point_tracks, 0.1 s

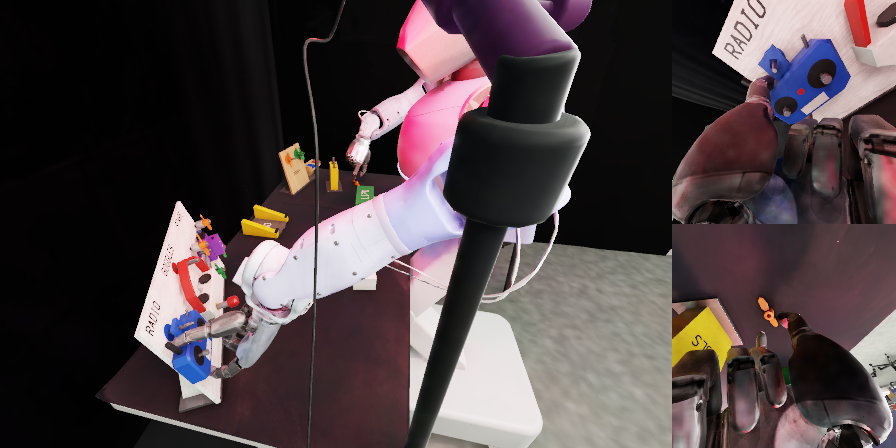R 97 -221 1331, -13 75 65, 71 -39 59, 34, tips -53 -67 200, -49 -109 200, -28 -75 101, -8 -76 93, 11 -84 84. L -238 214 505, -97 17 17, 24 76 60, 73, tips -58 54 198, -58 142 197, -28 79 96, -7 80 91, 13 87 82. Camera 597, 0 -83 -55
0: (362.1, 151.3, 1.253)
1: (353.2, 177.1, 1.315)
2: (361.2, 173.6, 1.347)
3: (-0.053, -0.067, 0.200)
4: (-0.049, -0.109, 0.200)
5: (-0.028, -0.075, 0.101)
6: (-0.008, -0.076, 0.093)
7: (0.011, -0.084, 0.084)
10: (262.5, 341.1, 0.484)
11: (211.3, 361.0, 0.533)
12: (183.0, 333.8, 0.477)
13: (-0.058, 0.054, 0.198)
14: (-0.058, 0.142, 0.197)
15: (-0.028, 0.079, 0.096)
16: (-0.007, 0.080, 0.091)
17: (0.013, 0.087, 0.082)

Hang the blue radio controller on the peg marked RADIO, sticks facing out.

0: (362.1, 151.3, 1.253)
1: (353.1, 177.2, 1.314)
2: (361.4, 173.5, 1.347)
5: (-0.028, -0.074, 0.101)
10: (262.3, 341.6, 0.484)
11: (213.0, 363.4, 0.537)
12: (180.2, 331.6, 0.472)
13: (-0.059, 0.050, 0.197)
14: (-0.059, 0.145, 0.197)
